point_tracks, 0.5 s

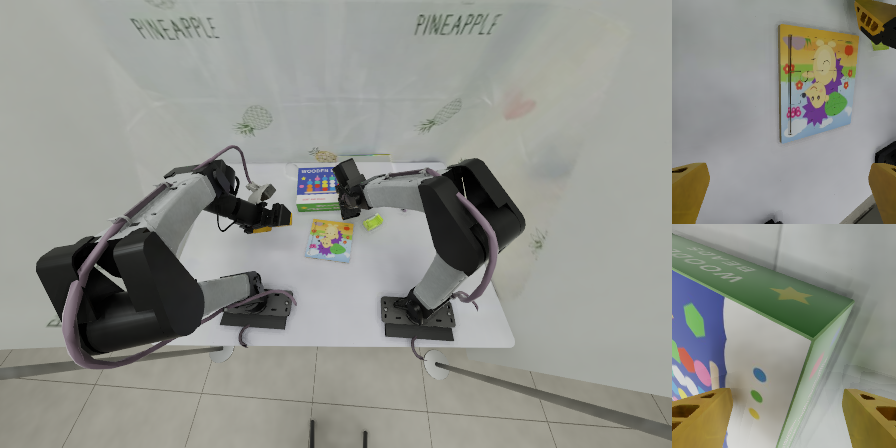R 31 -79 707, -16 -2 99, 24 97 6, 62. L -170 3 573, 58 31 76, 82 -18 -55, 89. Camera 624, -1 -49 -87
0: (352.6, 198.9, 0.589)
1: (342.0, 191.2, 0.705)
2: (347.3, 213.3, 0.710)
10: (238.7, 210.1, 0.482)
11: (290.6, 221.5, 0.543)
12: (266.3, 227.9, 0.603)

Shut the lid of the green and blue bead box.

0: (353.6, 203.4, 0.596)
1: (343.5, 196.7, 0.715)
2: (349.0, 218.3, 0.715)
10: (231.3, 204.7, 0.468)
11: (286.1, 217.0, 0.526)
12: (261.2, 222.8, 0.592)
